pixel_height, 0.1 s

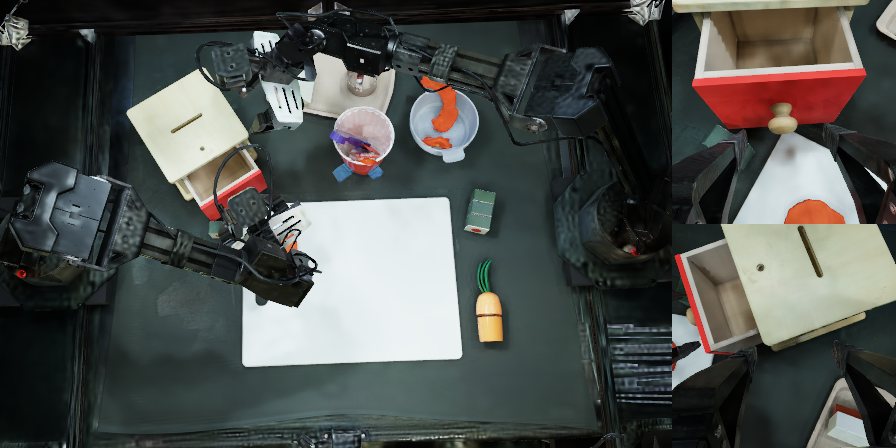R -150 914 412, -59 79 -17, -26 1 96, 61. L -162 993 271, -44 57 69, 84 -1 55, 60. Camera 1053, -1 97 24, 100 1 0

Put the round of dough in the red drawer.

R272093165500506502501 L253218063497500499502
